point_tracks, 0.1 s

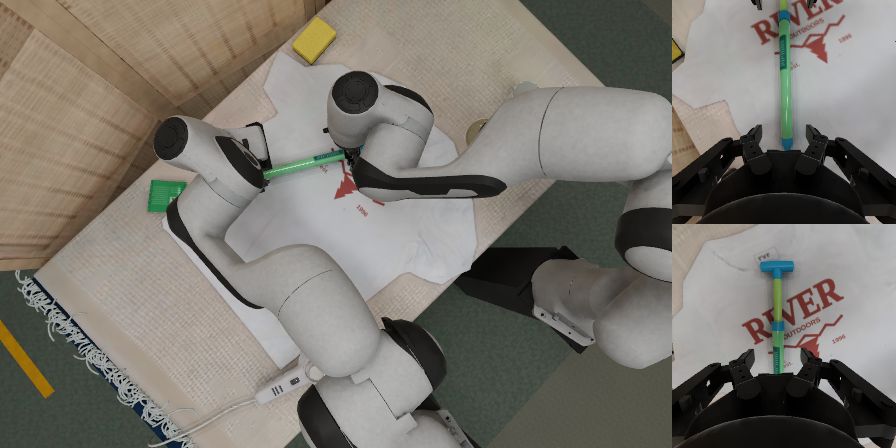R 25 -179 958, -1 6 100, 26 96 -6, 70. L -174 -132 959, 25 0 97, 23 97 -6, 68. Camera 1037, 1 -6 -100
0: (349.3, 130.9, 0.838)
1: (341.9, 127.0, 0.961)
2: (352.3, 164.6, 0.955)
10: (235.1, 158.5, 0.843)
11: (264.6, 184.9, 0.956)
12: (256.1, 147.8, 0.961)

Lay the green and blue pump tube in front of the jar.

0: (350.0, 131.3, 0.839)
1: (342.7, 127.8, 0.961)
2: (352.8, 164.5, 0.956)
10: (235.1, 158.4, 0.843)
11: (264.4, 184.4, 0.956)
12: (256.2, 148.2, 0.961)
